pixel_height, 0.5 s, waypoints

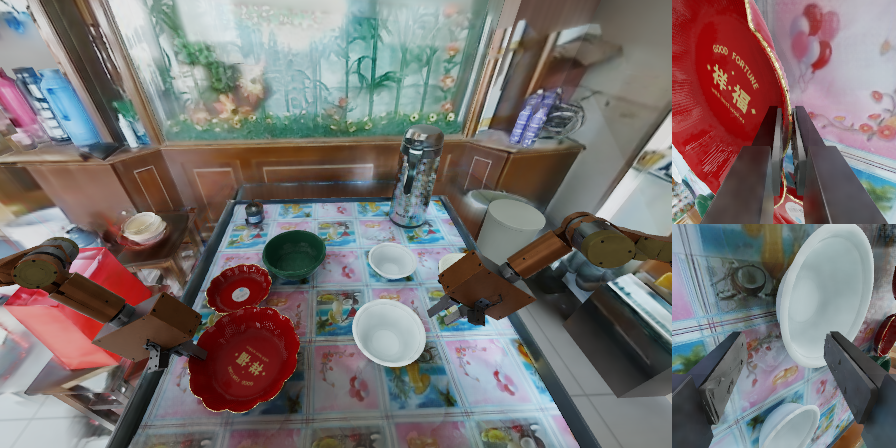R 220 494 318, -57 82 -1, -82 -57 0, 41. L -269 527 253, 52 85 0, -85 52 -2, 4. Base. Camera 597, 0 62 78, 100 0 0

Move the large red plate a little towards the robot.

R441314104501500500493 L196357066501501499496 B500500502
